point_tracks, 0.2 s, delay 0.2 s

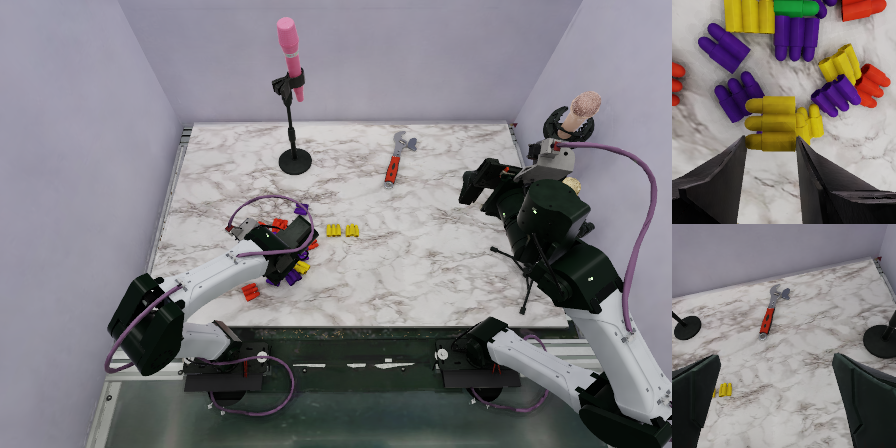R 289 -86 683, 3 -77 63, 98 14 13, 87. L -144 109 941, -27 5 96, 65 -73 22, 36. Camera 947, 0 -51 -86
0: (508.1, 228.1, 0.607)
1: (463.9, 173.2, 0.676)
2: (517.1, 182.3, 0.690)
10: (286.8, 269.6, 0.825)
11: (287.5, 258.2, 0.947)
12: (272.5, 274.5, 0.934)

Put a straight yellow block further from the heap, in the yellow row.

0: (508.2, 228.1, 0.607)
1: (464.0, 173.2, 0.676)
2: (517.2, 182.3, 0.690)
10: (287.2, 268.7, 0.822)
11: (286.3, 258.8, 0.941)
12: (275.6, 270.9, 0.933)
